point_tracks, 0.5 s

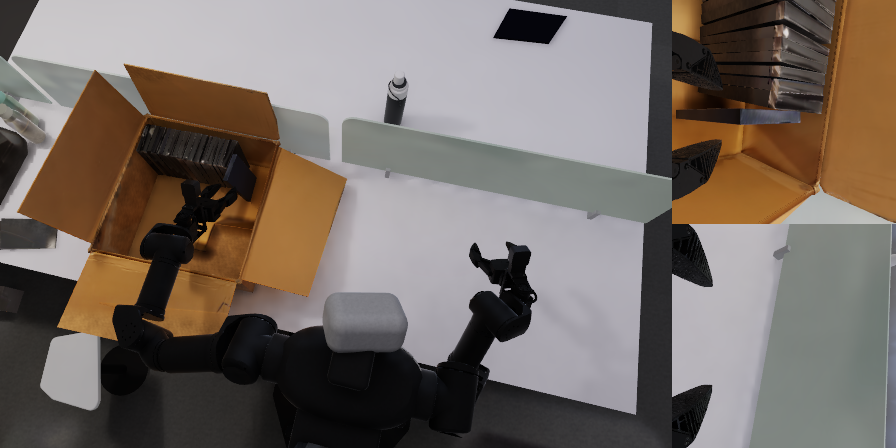R 471 54 1425, -3 -58 81, 100 -3 2, 92. L -365 -123 1559, 31 -56 77, 95 18 -24, 51. Camera 1624, -3 -30 -95
0: (502.4, 267.3, 1.327)
1: (471.5, 242.1, 1.424)
2: (508.0, 241.0, 1.426)
10: (208.6, 206.5, 1.467)
11: (236.6, 189.1, 1.550)
12: (217.6, 185.6, 1.568)

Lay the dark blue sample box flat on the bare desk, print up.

10: (212.7, 201.9, 1.488)
11: (240.4, 185.0, 1.571)
12: (221.3, 181.5, 1.589)
